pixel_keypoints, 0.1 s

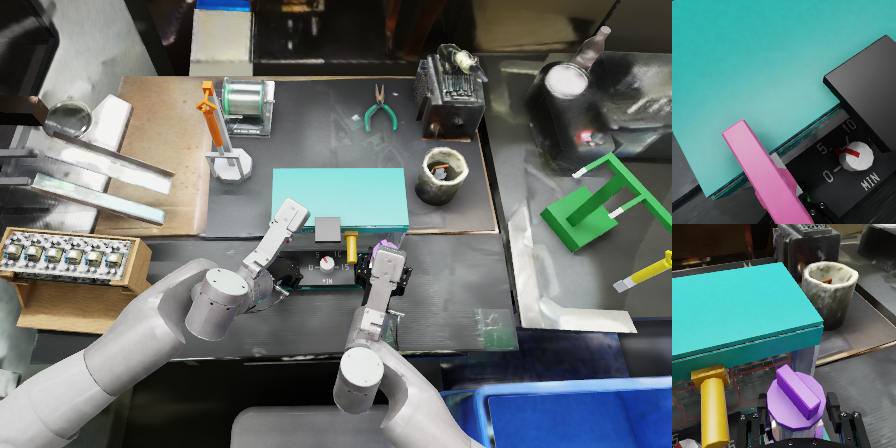R 90 66 840, 24 -62 75, 96 26 -9, 56. L -83 73 869, 32 -15 94, 84 51 -20, 0. Camera 865, 3 -41 -91

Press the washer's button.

R544647475530562477570573481 L425582484459562487450553487
